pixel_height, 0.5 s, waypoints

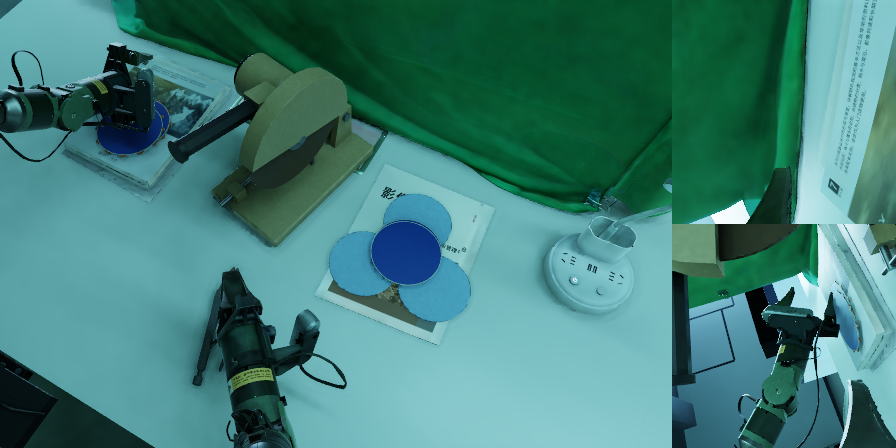R -136 684 271, -29 18 94, -19 95 -25, 26. L -346 748 703, 30 54 78, -16 84 -52, 76. Camera 829, 1 88 47, 100 -1 0

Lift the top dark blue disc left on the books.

R233288143500500500500 L138094072499502499501
